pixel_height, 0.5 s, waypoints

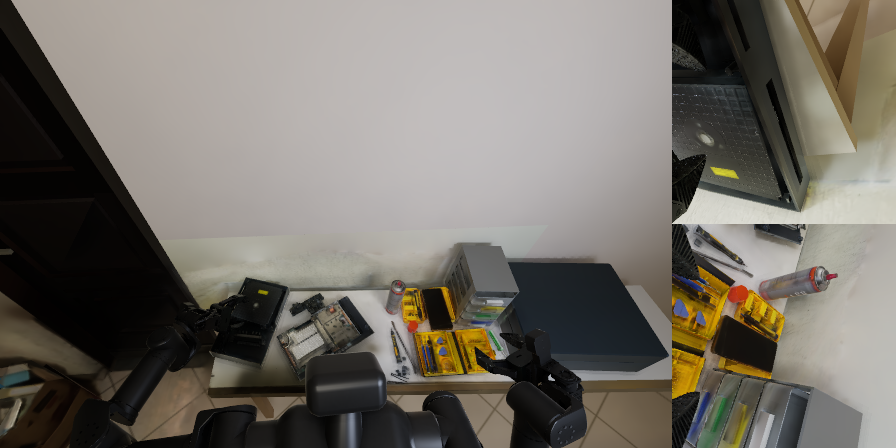R 450 951 390, -34 58 74, 91 1 41, 95. L -325 1114 556, 45 75 49, 18 -61 77, 75. Camera 1156, 0 74 67, 100 0 0

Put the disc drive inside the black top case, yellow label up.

L245311062499499501505
